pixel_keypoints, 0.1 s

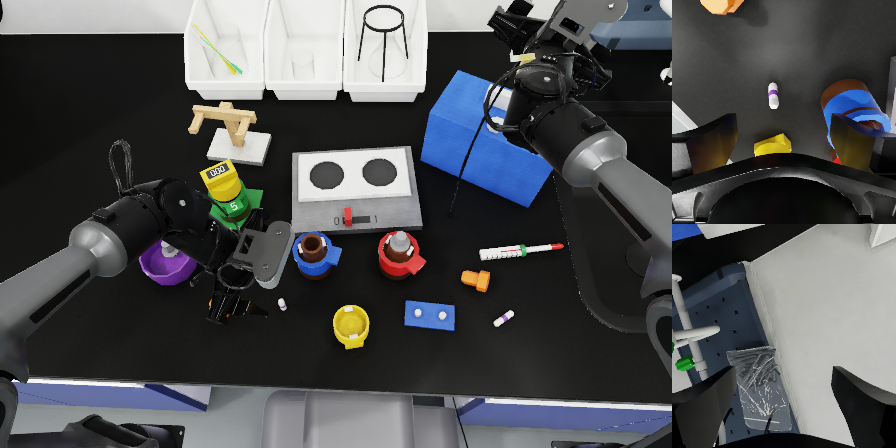R 293 -267 609, 39 -67 63, -86 -51 -1, 86. L -99 88 665, 43 48 76, 29 -87 39, 79. Camera 697, -4 -48 -87

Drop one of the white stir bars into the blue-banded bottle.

R708265500751236500681174500 L385543524440576507425630525
